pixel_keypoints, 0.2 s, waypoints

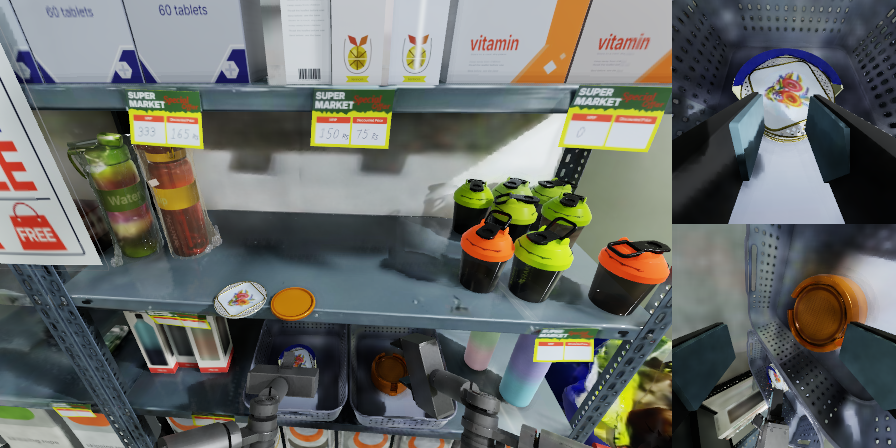R 165 344 800, -29 17 94, 22 97 -11, 82. L -115 387 852, 5 21 98, 100 4 -6, 31. Base. Camera 823, 0 -87 -50

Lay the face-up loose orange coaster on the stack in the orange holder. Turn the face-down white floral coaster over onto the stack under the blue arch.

R592724500561672500570738500 L448735507465717506450716505 B500500500
